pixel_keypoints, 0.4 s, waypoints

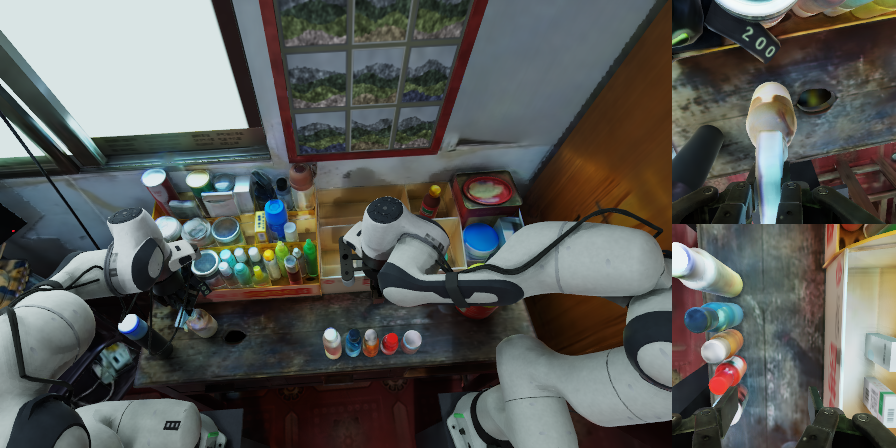R 103 169 1019, 2 55 83, -7 -83 55, 62. L -410 234 1026, 9 72 69, 99 1 -15, 19. Camera 1179, -2 -55 -83

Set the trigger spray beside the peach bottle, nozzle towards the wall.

R541563500540613502536575498 L348597465367636473362632475
